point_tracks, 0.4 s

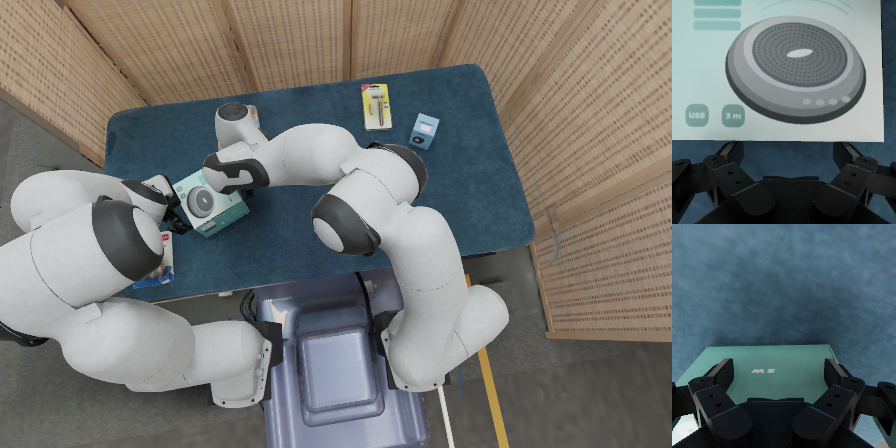R -306 -118 1090, -20 44 88, 55 79 -27, 85. L -463 -27 1059, 23 15 96, 54 80 -26, 85. Camera 1074, -1 -30 -95
0: (237.0, 163.9, 0.985)
1: (231.1, 173.9, 1.105)
2: (246.8, 199.3, 1.076)
10: (155.5, 207.4, 0.944)
11: (191.9, 228.9, 1.046)
12: (177.0, 201.6, 1.073)

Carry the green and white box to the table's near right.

0: (220.4, 157.7, 0.924)
1: (213.8, 168.9, 1.041)
2: (230.7, 195.9, 1.015)
10: (153.1, 194.0, 0.893)
11: (192.2, 217.8, 0.994)
12: (177.0, 189.3, 1.021)
